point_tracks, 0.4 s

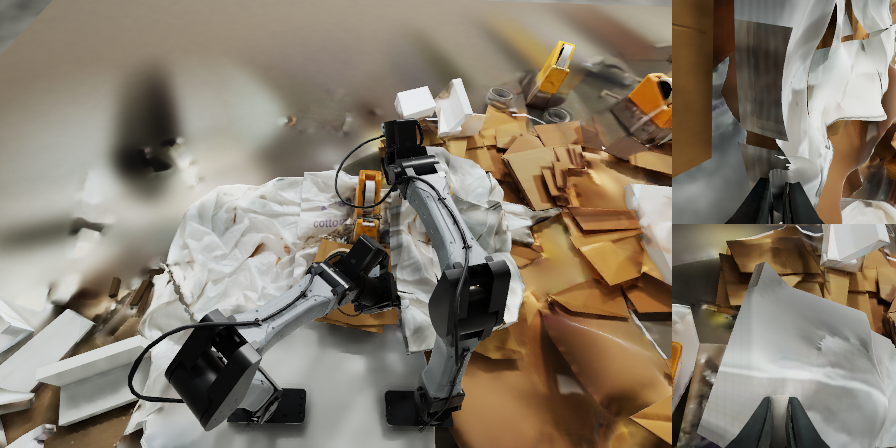R 179 -151 866, 26 -26 93, 92 -22 -32, 9. L 137 176 798, 70 37 61, 71 -38 -59, 9. Camera 916, 2 -55 -83
0: (404.6, 167.9, 0.754)
1: (402.9, 164.2, 0.870)
2: (414.4, 161.0, 0.861)
10: (361.5, 288.2, 0.725)
11: (401.4, 300.1, 0.790)
12: (391.2, 303.3, 0.807)

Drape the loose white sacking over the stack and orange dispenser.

0: (399.8, 160.5, 0.726)
1: (400.5, 153.0, 0.838)
2: (408.8, 150.7, 0.832)
10: (354.0, 283.6, 0.711)
11: (393.9, 293.4, 0.781)
12: (386.8, 295.7, 0.793)
